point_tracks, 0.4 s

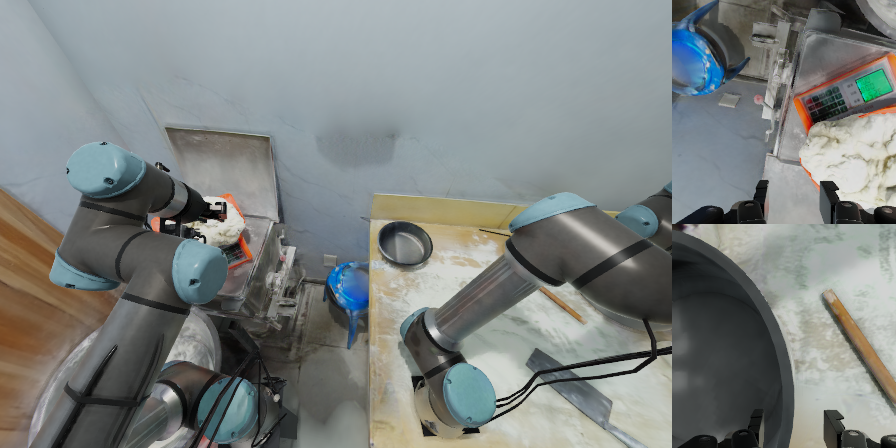R 901 118 827, 19 65 74, -98 12 15, 46. L -310 -16 636, -1 18 98, -100 6 -2, 40. Camera 901, 1 -66 -75
0: (637.0, 237.7, 0.739)
1: (623.3, 259.0, 0.822)
2: (600.3, 261.0, 0.832)
10: (185.1, 205.7, 0.518)
11: (200.4, 218.5, 0.635)
12: (224.4, 217.1, 0.636)

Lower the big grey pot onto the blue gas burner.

0: (636.7, 239.1, 0.743)
1: (623.2, 260.1, 0.827)
2: (600.1, 262.0, 0.837)
10: (185.0, 205.7, 0.517)
11: (200.3, 218.5, 0.635)
12: (224.3, 217.1, 0.636)
